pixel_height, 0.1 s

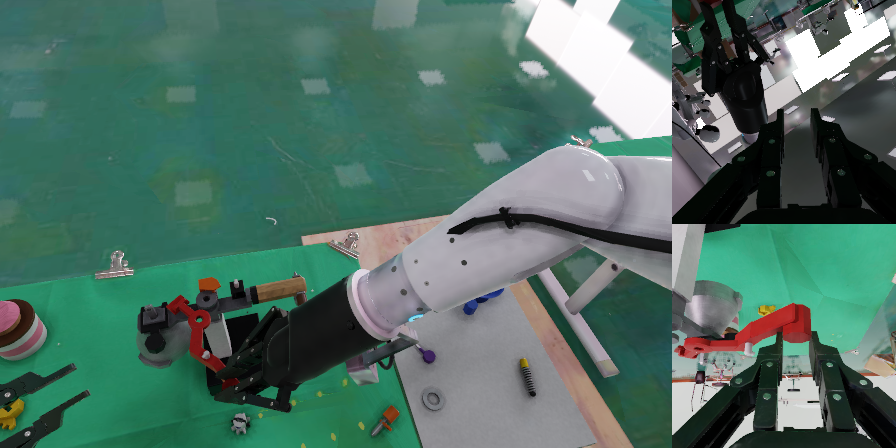R -94 517 182, -66 75 -7, 8 -2 -100, 22. L -210 390 132, 74 9 66, -56 -45 69, 22. Camera 763, 6 75 65, 100 -7 0

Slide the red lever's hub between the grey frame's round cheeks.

R229387240502498498487 L068387374500500500501
